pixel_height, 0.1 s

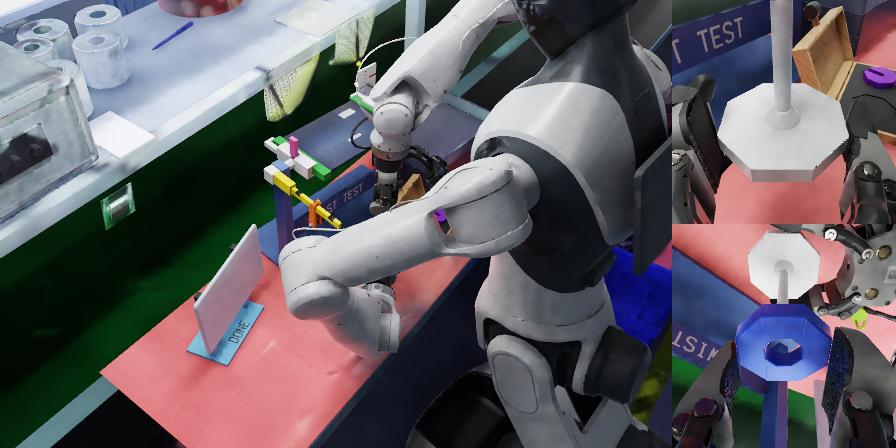R 105 910 998, -1 100 0, -9 0 -100, 50. L 105 1023 1007, 10 -7 99, 99 0 -10, 68. Camera 1140, 0 69 72, 100 0 0

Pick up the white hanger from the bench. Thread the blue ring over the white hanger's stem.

R384211215501500500487 L382240117500500500484
